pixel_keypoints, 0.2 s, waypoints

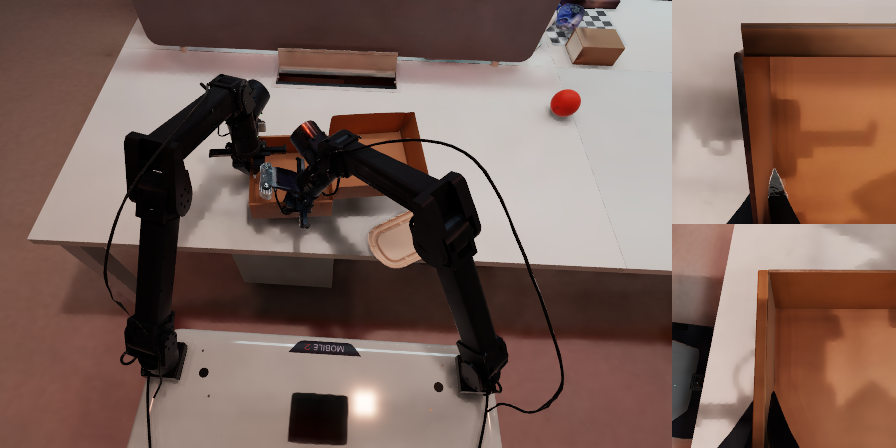R -116 -35 891, -59 45 67, -8 -86 50, 5. L -201 -123 958, -2 52 85, 100 -5 6, 2. Camera 828, 2 -50 -86

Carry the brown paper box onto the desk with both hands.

R463440495435488496435477492 L394374483407425485401426485
